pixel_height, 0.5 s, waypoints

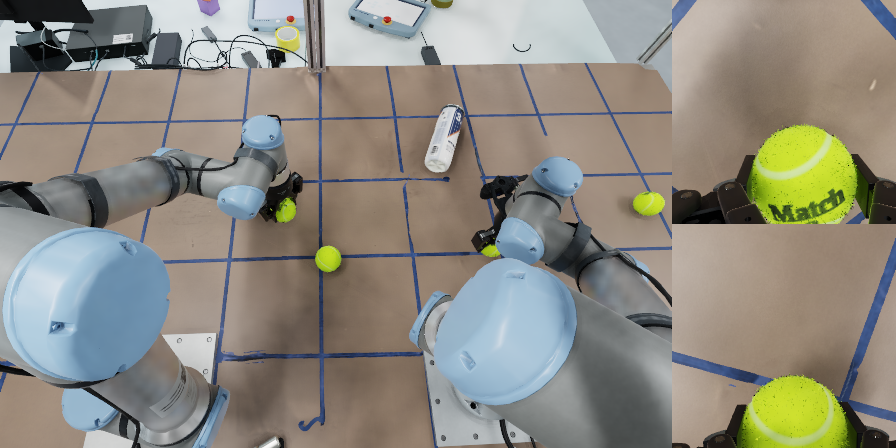R 396 827 352, 0 100 0, 95 0 33, 64. L -133 838 451, 0 100 0, 68 0 73, 64. Camera 888, 1 90 44, 100 -1 0

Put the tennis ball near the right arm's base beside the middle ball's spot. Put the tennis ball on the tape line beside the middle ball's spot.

R417207066500464500461 L283210050500500500460
